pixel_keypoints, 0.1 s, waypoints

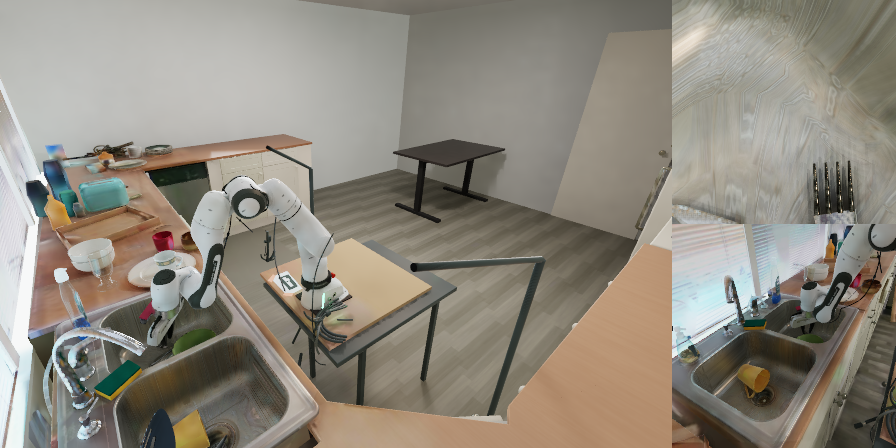R -668 454 1273, -25 82 51, 5 -51 86, 31. Camera 814, 0 -90 -44

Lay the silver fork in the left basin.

R332649510330688506337669514
